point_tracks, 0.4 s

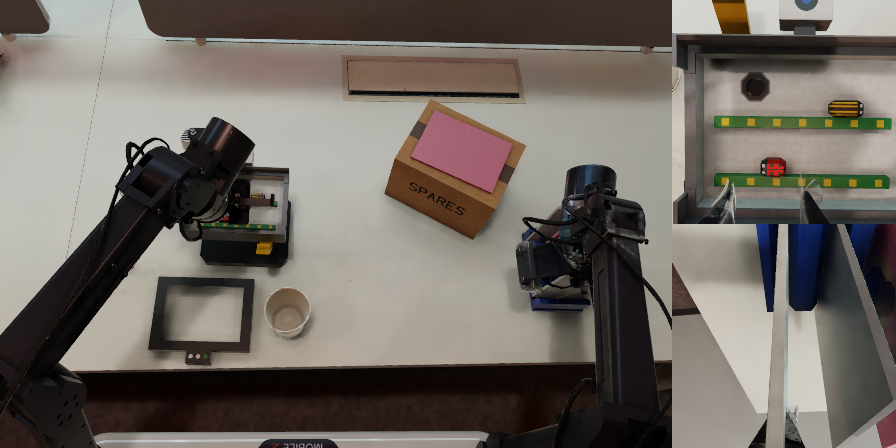R 397 75 860, 45 34 83, 1 -93 38, 5. L -175 -29 843, -5 4 100, 100 3 5, 33. Camera 957, 6 -41 -91
0: (587.8, 248.8, 0.760)
1: (594.6, 280.3, 0.855)
2: (592.0, 264.8, 0.864)
10: (205.9, 198.6, 0.723)
11: (237.9, 205.6, 0.844)
12: (202.4, 204.5, 0.841)

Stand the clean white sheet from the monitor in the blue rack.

0: (584.1, 245.9, 0.774)
1: (590.5, 277.7, 0.869)
2: (588.3, 265.6, 0.877)
10: (206.9, 198.8, 0.724)
11: (239.7, 206.2, 0.845)
12: (203.8, 204.9, 0.843)
